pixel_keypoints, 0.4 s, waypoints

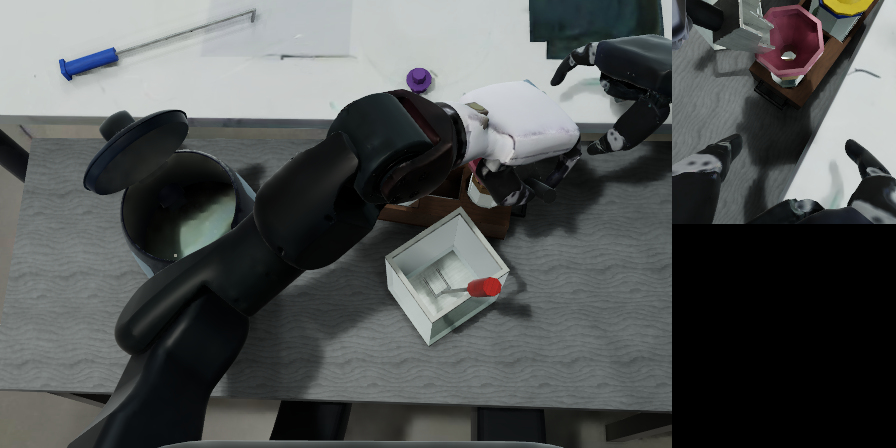R 246 -107 832, -33 45 83, -42 -86 30, 73, tips -1 87 171, -5 176 179, -10 98 117, -31 99 119, -48 100 120. L 196 -33 782, 21 50 84, 87 -48 7, 12, tips -7 114 157, -7 155 165, 8 110 110, 33 113 109, 41 115 111. Camera 849, -8 -31 -95

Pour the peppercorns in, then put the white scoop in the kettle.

R818231500765402499717284501i500499500 L694309503707426498690441499t500500500i500500500m500500500
